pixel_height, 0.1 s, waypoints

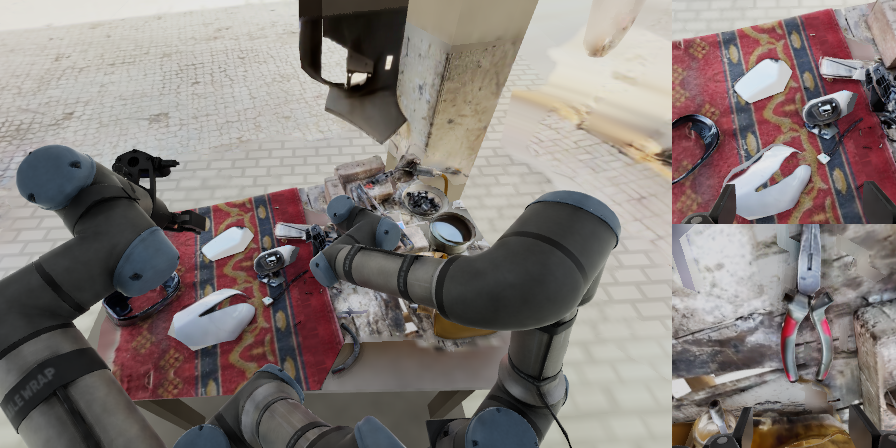R 147 885 579, 45 89 3, 1 -4 100, 67. L -324 527 431, -1 89 46, 100 -1 4, 87. Camera 1000, 0 76 65, 100 0 0

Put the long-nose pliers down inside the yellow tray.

R363270076499496481499
